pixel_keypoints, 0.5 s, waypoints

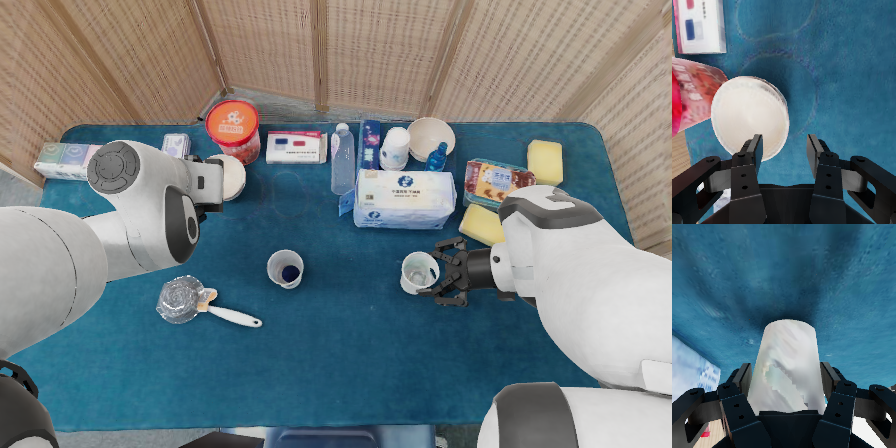R 183 106 819, -75 17 64, -11 92 -37, 61. L -271 -61 817, 2 3 100, 0 100 -3, 40. Camera 858, 1 -36 -93

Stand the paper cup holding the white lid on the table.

R642568514587546515587606513 L352452530374485525375438525
